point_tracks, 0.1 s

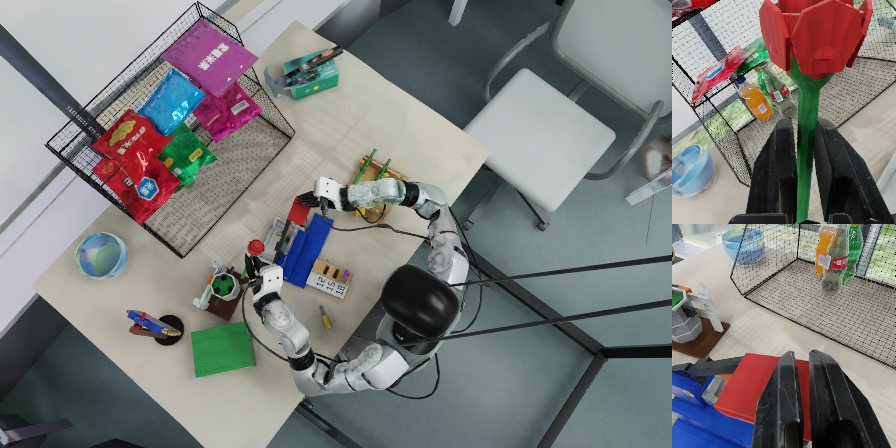R -87 -59 1181, -94 5 32, 4 -96 29, 7. L -203 79 1105, -45 -82 35, 82 -23 52, 9. Camera 1331, 0 -28 -96
0: (346.8, 197.5, 1.142)
1: (301.7, 205.9, 1.177)
2: (302.4, 195.8, 1.185)
10: (271.4, 301.0, 1.063)
11: (256.6, 255.2, 1.112)
12: (245.5, 258.5, 1.097)

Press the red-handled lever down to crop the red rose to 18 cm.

0: (346.8, 197.5, 1.142)
1: (301.7, 205.9, 1.177)
2: (302.4, 195.8, 1.184)
10: (265.2, 296.9, 1.065)
11: (241.7, 255.4, 1.109)
12: (234.3, 259.1, 1.100)
